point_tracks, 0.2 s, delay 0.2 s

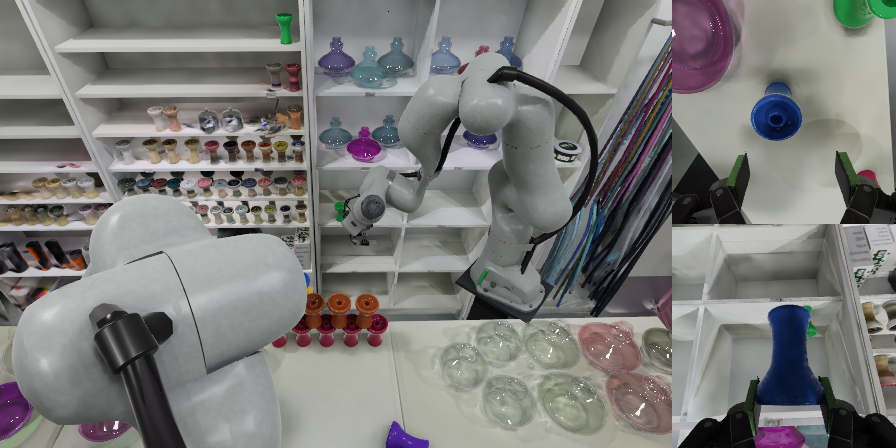R 90 -31 1394, -4 6 100, -100 2 -4, 54. L -375 284 878, 9 76 65, 27 -64 72, 80. Camera 1136, 0 -76 -65
0: (363.9, 213.0, 1.275)
1: (370.4, 215.6, 1.396)
2: (350.4, 215.9, 1.393)
10: (154.6, 314.8, 0.801)
11: (186.9, 327.9, 0.914)
12: (162.4, 365.4, 0.842)

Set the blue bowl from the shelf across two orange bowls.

0: (368.4, 211.4, 1.193)
1: (365.5, 213.4, 1.315)
2: (355.9, 214.6, 1.310)
10: (152.9, 322.9, 0.805)
11: (181.8, 335.5, 0.919)
12: (156.9, 373.1, 0.845)
